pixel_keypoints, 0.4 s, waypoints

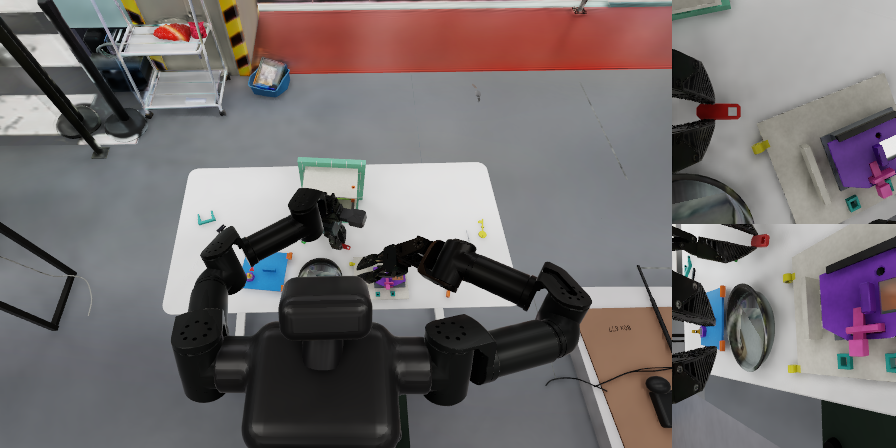R 72 150 1207, -70 32 63, -4 87 -49, 20. L 18 69 1345, 25 55 80, -34 82 -46, 15. Camera 1256, -1 -49 -87

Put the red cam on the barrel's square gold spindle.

R553557500523561502523583498 L463506484469541484474535477
